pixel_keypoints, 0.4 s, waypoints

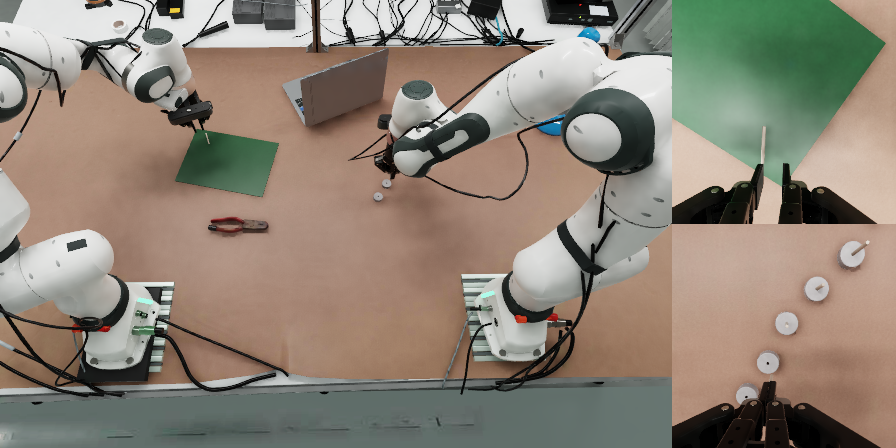R 172 -150 1160, -1 42 91, 100 0 2, 3. L -452 -318 1249, -4 42 91, -92 33 -20, 22. Camera 1076, 2 -40 -91

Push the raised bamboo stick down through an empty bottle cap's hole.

R560394510551428510556428510 L357322519364360519373357517
